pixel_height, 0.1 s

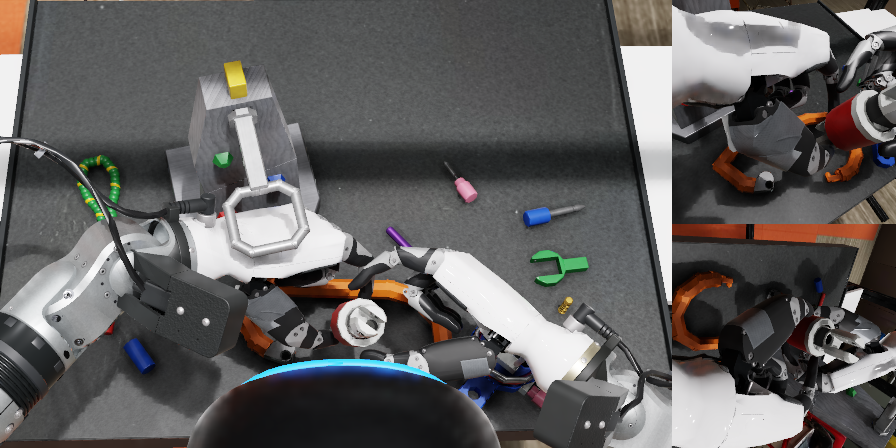R 45 716 248, -97 24 -11, -18 -30 94, 48, tips 5 69 185, -5 134 181, -14 82 116, -32 84 115, -51 89 116. L 32 751 256, 58 69 -43, -67 11 -73, 28, tips -3 -77 183, -12 -122 179, -21 -81 116, -38 -83 114, -56 -87 113. Camera 861, 3 91 42, 100 -3 0

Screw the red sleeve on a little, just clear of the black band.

R362321145500499500506t500500500i500500500m500500500 L348322111500500500472t500500500i500500500
